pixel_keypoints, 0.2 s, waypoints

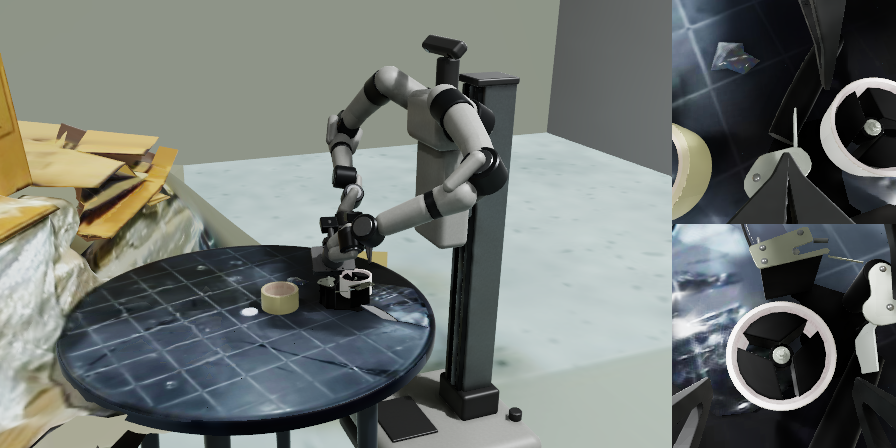R 44 97 1911, 15 91 -38, -98 7 -21, 89. L -19 119 1828, -13 42 90, 98 -6 17, 0. Camera 827, 0 -94 -34

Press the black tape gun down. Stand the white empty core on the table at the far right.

R511507497535568497498573497 L499550504497576504489577504
